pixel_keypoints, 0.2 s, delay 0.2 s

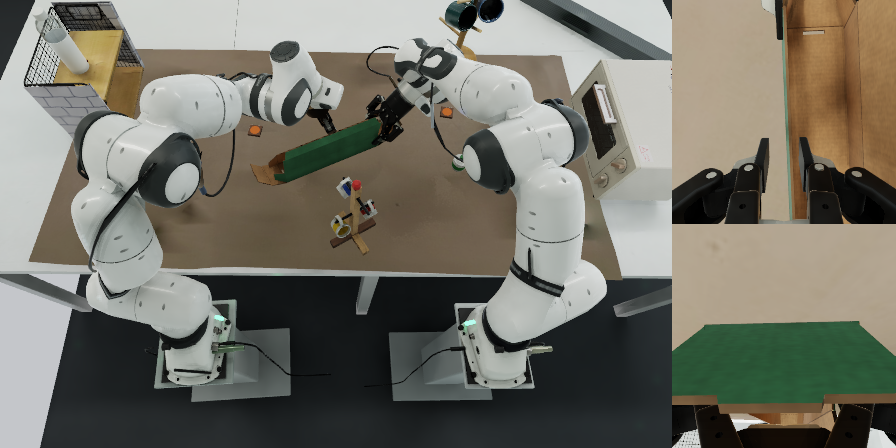R 102 -280 1277, -62 54 57, 40 84 -37, 73. L -18 -289 1224, 28 28 92, 39 84 -37, 27. Camera 1079, 0 -40 -92

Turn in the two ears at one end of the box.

R559327503526352502538382505 L457339481476376484471361481
